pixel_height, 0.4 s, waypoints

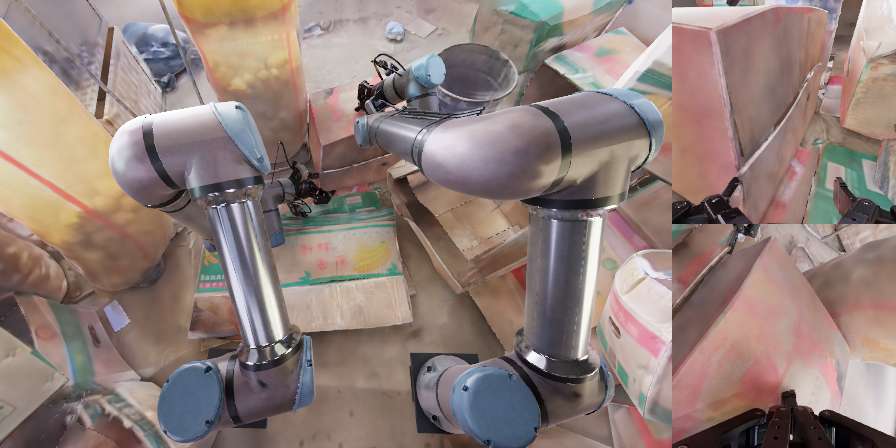R 65 663 743, -50 74 46, -54 -67 50, 0. L -49 824 546, 66 57 49, 60 0 -80, 88. Camera 941, -2 90 43, 100 2 0

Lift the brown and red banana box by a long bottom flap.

R360108275499500500499 L330192115494508510499
